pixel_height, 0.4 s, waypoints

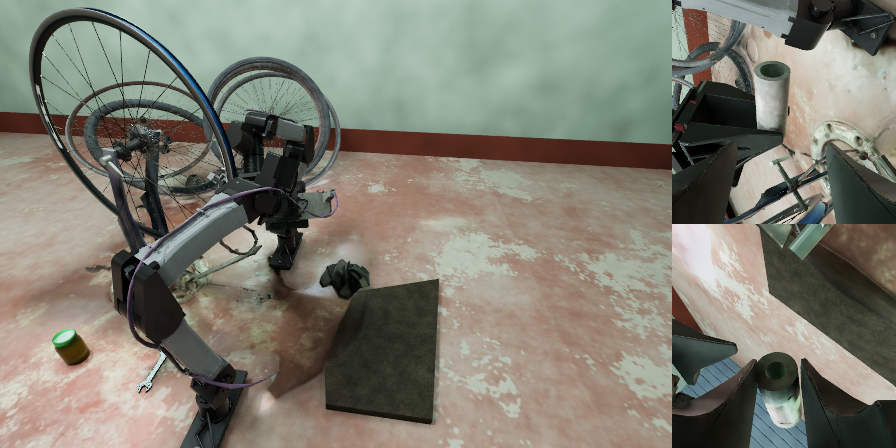R -182 490 852, 8 75 -66, 14 65 75, 28. L -144 462 797, 14 53 84, 8 84 -54, 58. Camera 817, 0 54 84, 100 0 0

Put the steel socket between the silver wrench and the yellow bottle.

R269206329499500500472 L285204351501500499501
